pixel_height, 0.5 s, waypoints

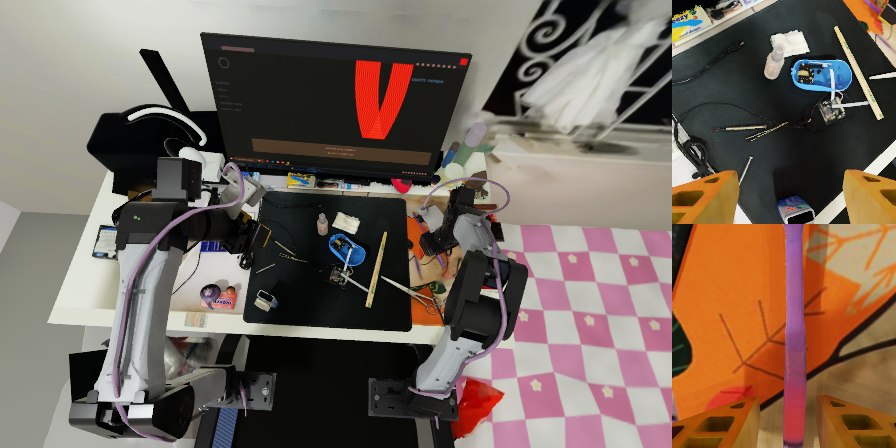R 292 891 339, -6 99 14, 91 -1 42, 27. L -154 613 272, 51 79 34, 75 -21 -63, 51. Camera 901, 1 91 41, 100 -2 0

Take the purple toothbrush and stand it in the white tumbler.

R432246008500500500499 L259197341509507485495
